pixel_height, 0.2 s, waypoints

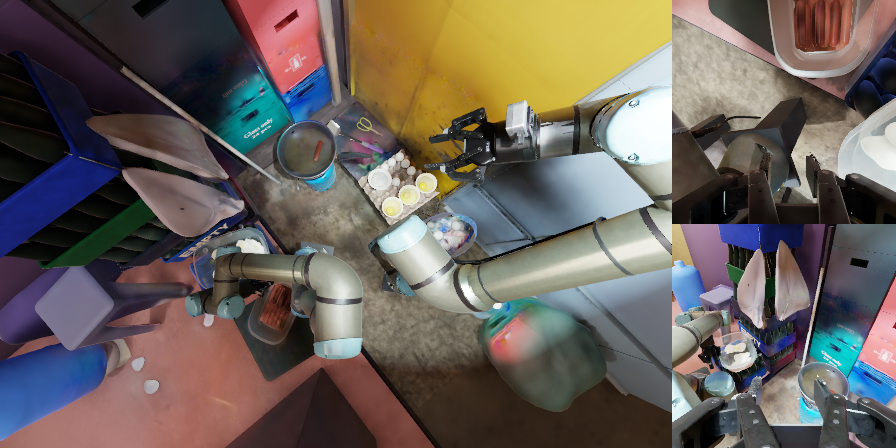R 159 526 207, -82 57 10, 12 1 99, 55. L -378 1062 -114, 46 87 17, -82 34 46, 37. Camera 1439, -8 99 11, 100 8 0

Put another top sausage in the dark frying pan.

R433153914 L268293333509498501499
